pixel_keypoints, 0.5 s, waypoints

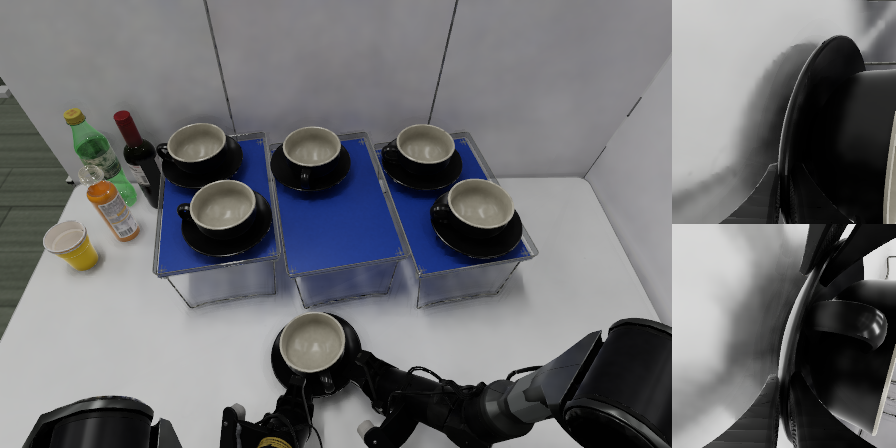R 28 242 690, -66 1 76, -50 -75 -43, 5. L -51 268 676, 20 -23 95, 15 -95 -26, 5. Camera 732, 0 -61 -79

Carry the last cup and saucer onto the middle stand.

R580755475522727476516715479 L442837472468741476467757475
